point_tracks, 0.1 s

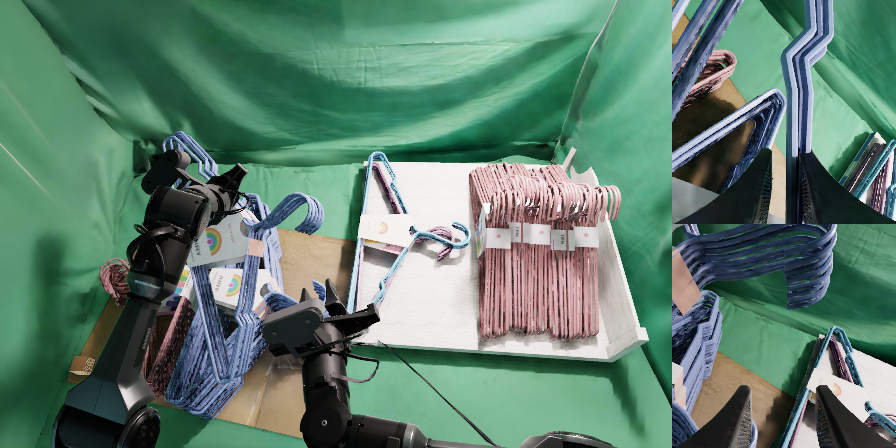R -27 105 664, -10 -62 78, 91 -37 -18, 33. L -197 -49 753, -5 -19 98, 67 -73 -11, 14. Camera 910, -8 -54 -84
0: (324.8, 360.6, 0.570)
1: (303.1, 298.6, 0.669)
2: (334.2, 286.7, 0.659)
10: (204.7, 206.2, 0.635)
11: (228.4, 188.2, 0.751)
12: (215.7, 202.8, 0.755)

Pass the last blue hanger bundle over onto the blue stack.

0: (350.9, 348.6, 0.567)
1: (329.2, 289.7, 0.669)
2: (361.7, 280.2, 0.660)
10: (213.0, 214.8, 0.643)
11: (234.4, 202.9, 0.761)
12: (226.0, 210.5, 0.763)
